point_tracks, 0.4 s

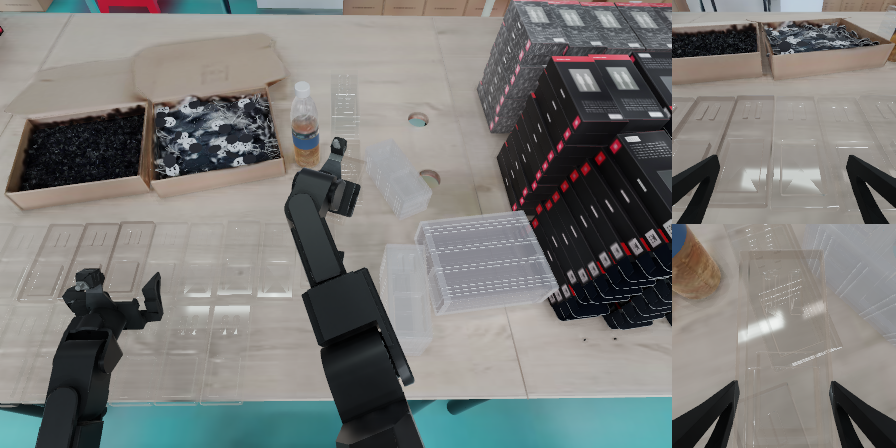R -5 -61 850, 17 0 98, 94 29 -17, 70. L -381 102 732, -3 -60 80, 100 -1 4, 99. Camera 764, 2 -53 -85
0: (322.0, 190.6, 0.732)
1: (314.0, 189.6, 0.858)
2: (353.7, 201.4, 0.843)
10: (100.2, 332.6, 0.636)
11: (161.7, 278.7, 0.734)
12: (95.7, 279.6, 0.729)

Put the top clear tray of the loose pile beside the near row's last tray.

0: (321.7, 184.2, 0.706)
1: (316.4, 183.6, 0.831)
2: (352.4, 193.9, 0.817)
10: (99.5, 333.0, 0.637)
11: (161.0, 279.1, 0.735)
12: (95.1, 280.1, 0.731)
